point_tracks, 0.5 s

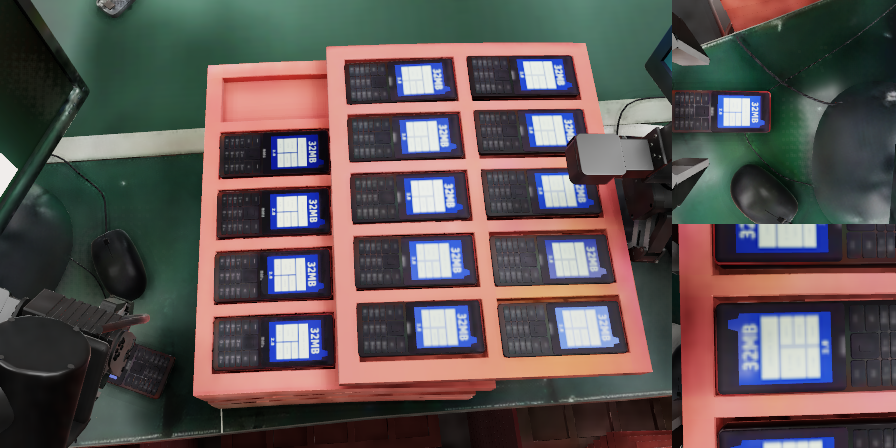R 333 -13 828, -17 34 93, -3 -94 33, 107. L -281 159 831, -16 28 95, 31 -90 32, 87. Camera 914, 0 -34 -94
0: (671.2, 173.8, 0.717)
1: (618.5, 263.6, 0.807)
2: (600.9, 166.1, 0.849)
10: (88.1, 342.8, 0.717)
11: (123.7, 313.4, 0.848)
12: (87.2, 396.8, 0.813)

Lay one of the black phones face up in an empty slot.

0: (671.3, 173.7, 0.716)
1: (618.6, 263.5, 0.807)
2: (601.0, 166.0, 0.849)
10: (104.0, 351.6, 0.770)
11: (134.0, 325.4, 0.900)
12: (102.4, 398.9, 0.867)
